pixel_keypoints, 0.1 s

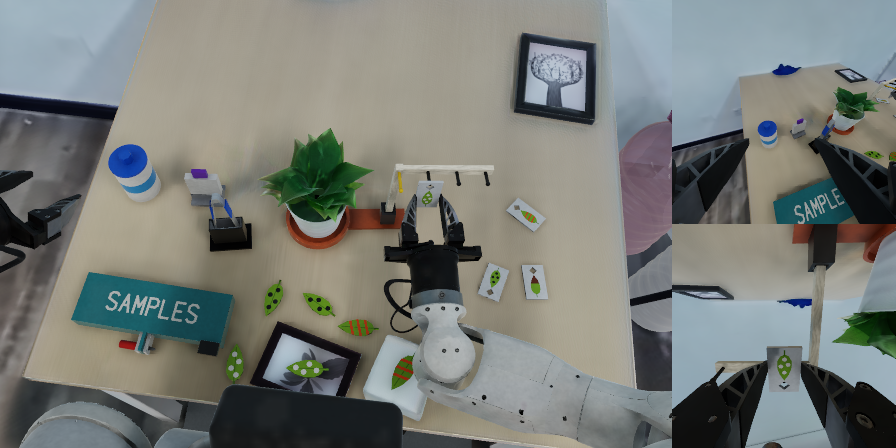R 146 -36 927, -1 -91 42, -100 0 -3, 37. L -393 -45 802, 39 -40 83, 89 41 -21, 80. Camera 988, 0 -43 -90

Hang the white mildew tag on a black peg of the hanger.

R598569502607464501576464502
